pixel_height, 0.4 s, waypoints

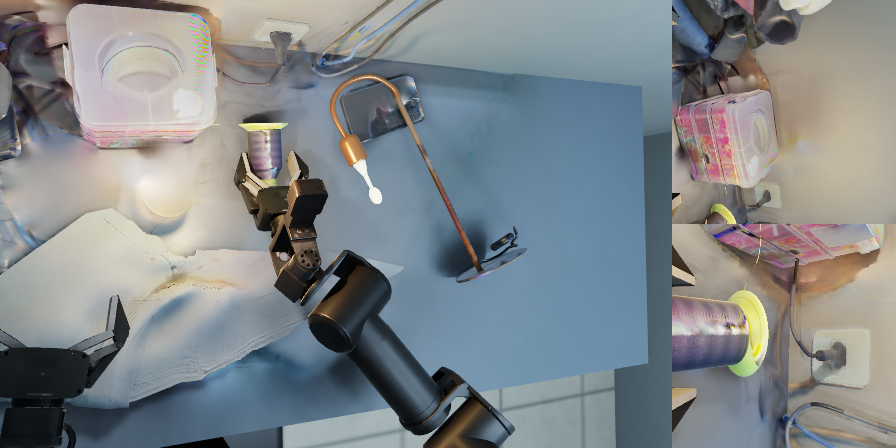R 260 820 129, -9 50 86, 99 -1 11, 75. L -30 635 -45, 13 27 95, 99 3 -14, 107. Camera 852, 42 91 3, 91 -42 0

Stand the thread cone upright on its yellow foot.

R265156028501500501460
